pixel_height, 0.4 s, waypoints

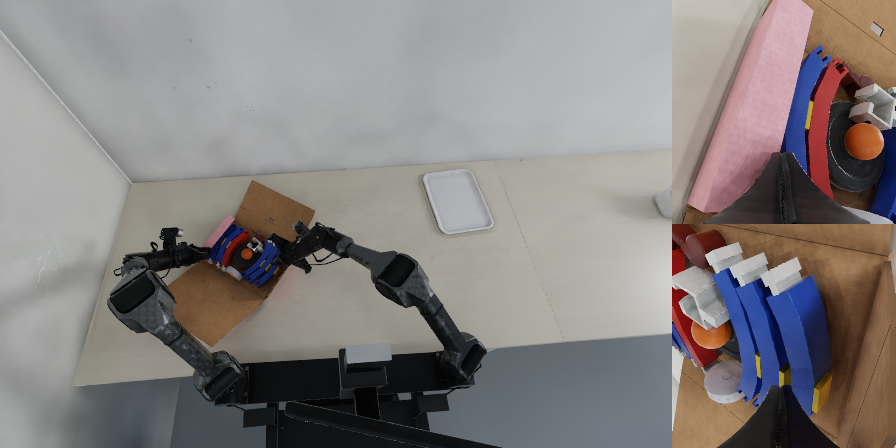R -186 1005 428, -68 73 -1, 67 61 -42, 0. L -415 999 458, 51 69 51, 86 -46 -23, 0. Camera 1070, 0 87 49, 100 0 0

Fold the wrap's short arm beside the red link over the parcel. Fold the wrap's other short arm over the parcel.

R277260065500500500501 L209253063498501498500
